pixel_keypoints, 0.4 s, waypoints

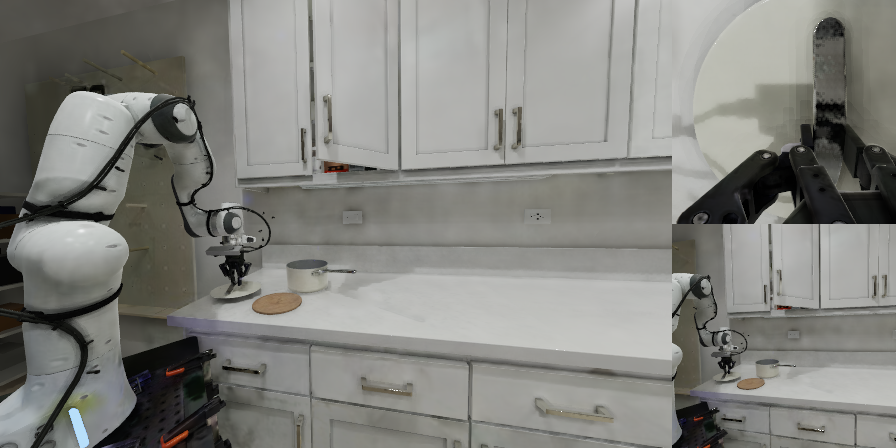R -435 257 924, 2 100 8, -100 2 8, 22. Camera 350, -2 -100 -5

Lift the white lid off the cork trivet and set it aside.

R401551515405592517401591515
